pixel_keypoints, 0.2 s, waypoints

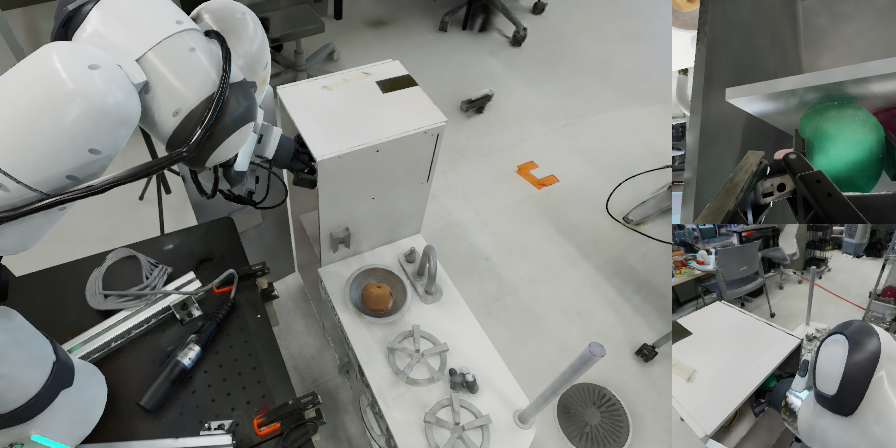R -17 -117 1087, 80 30 52, -11 -78 61, 51. Camera 1029, 0 -62 -78

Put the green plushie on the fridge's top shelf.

R448395500494446494490403506
